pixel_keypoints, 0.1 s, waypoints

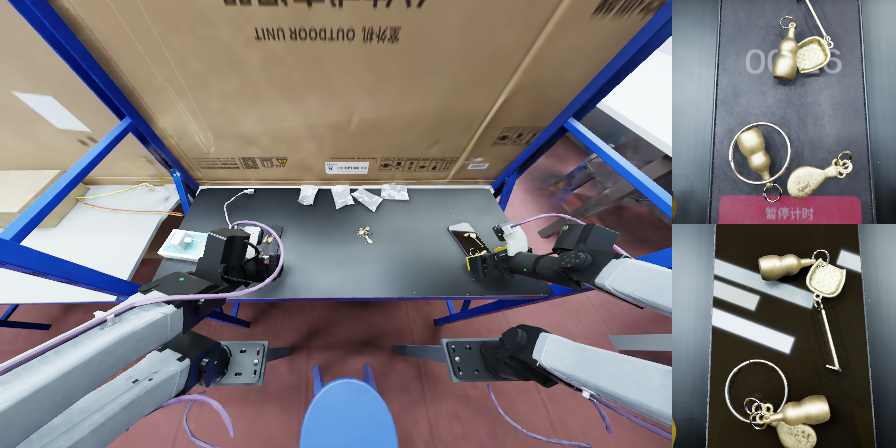R 431 92 544, -18 -4 98, 96 -23 17, 93. L -217 100 529, 0 -6 100, 100 4 0, 93. Camera 528, 1 -54 -84

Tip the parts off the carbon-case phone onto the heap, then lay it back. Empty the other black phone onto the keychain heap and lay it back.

R696564515630556512661540511 L403575518445555512406553515
